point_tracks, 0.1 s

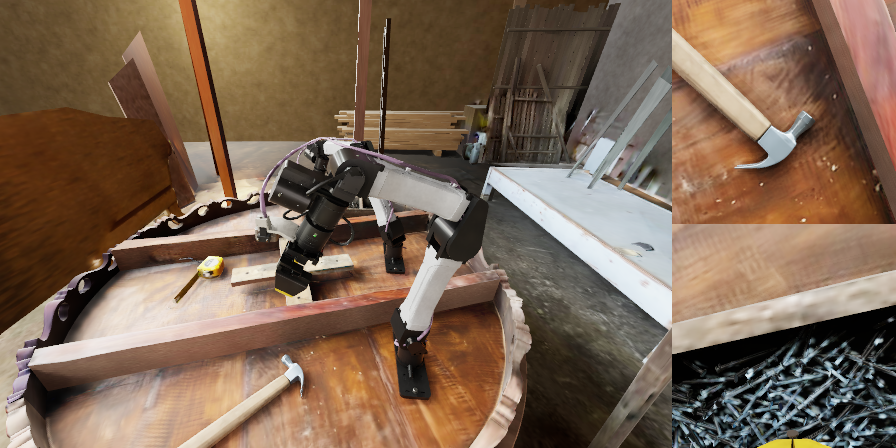R -111 -147 1372, -29 79 53, 26 -47 84, 1. L -91 97 568, -48 75 45, 9 -47 88, 94. Camera 663, 0 -88 -48
0: (319.4, 171.1, 1.308)
1: (312.2, 194.2, 1.363)
2: (313.6, 192.6, 1.380)
10: (317.3, 227.4, 0.514)
11: (296.6, 256.2, 0.618)
12: (283.1, 292.0, 0.518)

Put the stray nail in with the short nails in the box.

0: (319.4, 173.2, 1.310)
1: (313.2, 196.7, 1.363)
2: (314.5, 195.1, 1.380)
